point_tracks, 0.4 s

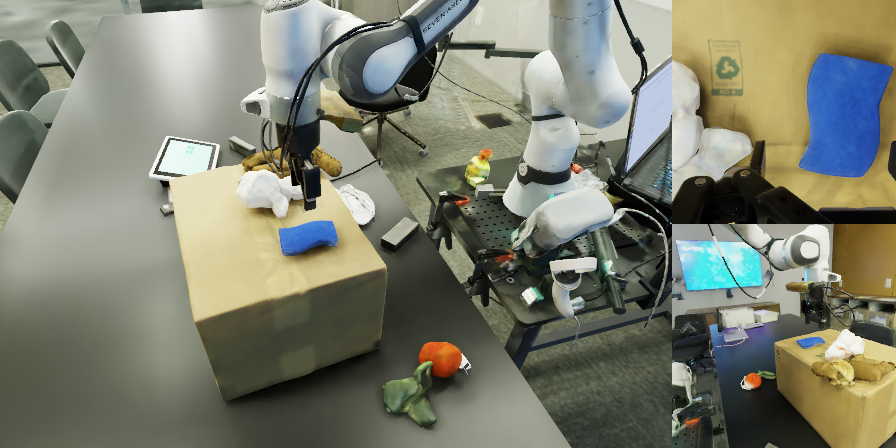R -62 -53 833, 1 77 64, 35 59 -72, 81. Camera 845, 0 -77 -64
0: (299.5, 140.4, 0.757)
1: (295.9, 182.3, 0.870)
2: (311.8, 211.4, 0.797)

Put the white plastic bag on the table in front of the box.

0: (294.3, 113.2, 0.793)
1: (293.8, 157.2, 0.905)
2: (303.4, 182.1, 0.834)
